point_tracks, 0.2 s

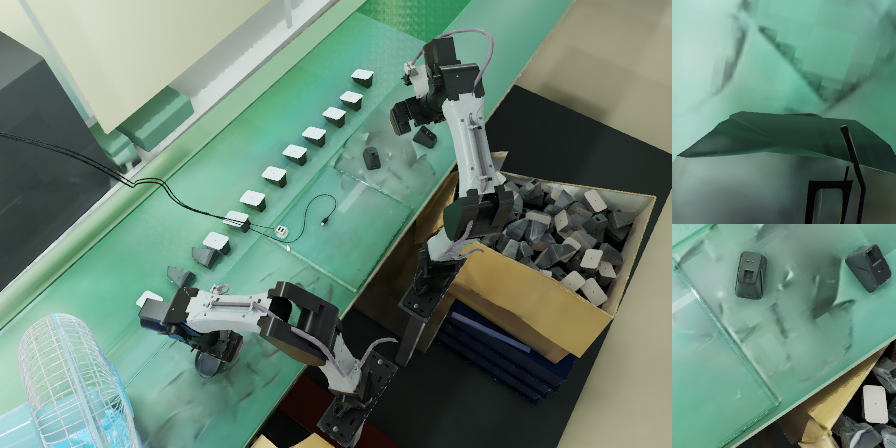R 191 -240 1138, -12 6 99, 93 -34 14, 94. L -266 264 1119, 3 41 91, 93 32 -18, 67. Camera 1167, 0 -51 -86
0: (437.6, 101.7, 1.019)
1: (397.4, 125.6, 1.130)
2: (443.1, 110.1, 1.146)
10: (201.4, 331.1, 1.009)
11: (234.0, 349.6, 1.111)
12: (199.1, 335.5, 1.127)

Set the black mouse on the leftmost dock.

0: (437.6, 101.8, 1.019)
1: (397.3, 125.7, 1.130)
2: (443.0, 110.2, 1.146)
10: (201.5, 330.9, 1.009)
11: (233.0, 349.0, 1.112)
12: (200.2, 335.8, 1.126)
